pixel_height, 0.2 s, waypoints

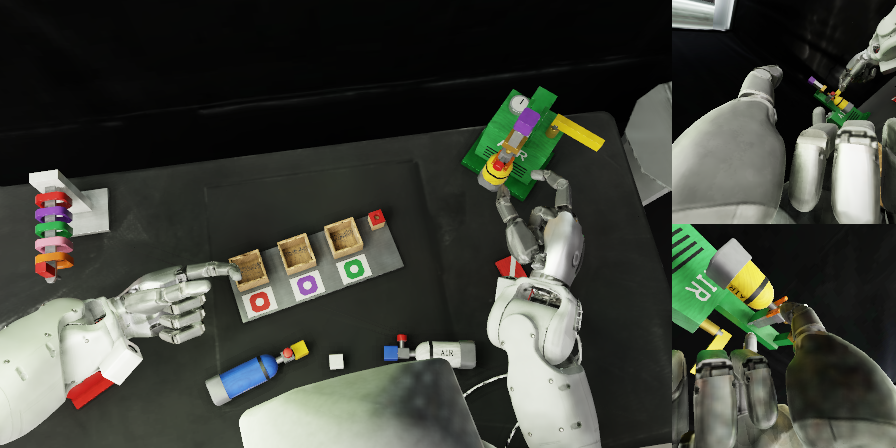R 278 863 362, -41 25 88, -91 0 -42, 42, tips -55 -69 201, -53 -122 200, -27 -76 100, -7 -79 93, 14 -82 85. L -156 798 191, 88 -46 -7, 45 80 39, 56, tips -52 63 198, -51 129 199, -26 77 98, -6 78 94, 16 80 88. Camera 1028, 0 94 33, 100 0 0

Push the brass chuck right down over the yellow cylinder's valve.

R535169202505489504499 L219286230500500500502t500500500i500500500
